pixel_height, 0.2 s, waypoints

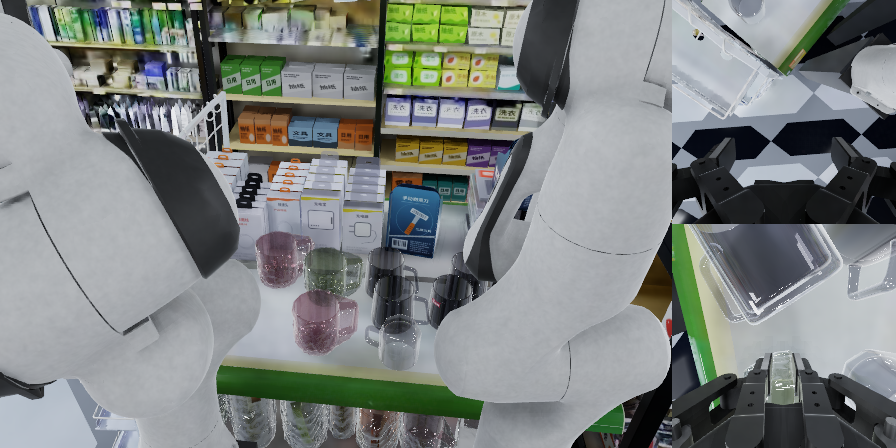R 341 781 745, -1 100 1, 22 -1 98, 17. L -427 432 697, 0 100 0, 55 0 -83, 85. Camera 838, 0 58 82, 100 0 0

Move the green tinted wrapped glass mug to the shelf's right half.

R522337057499500499521 L036189407
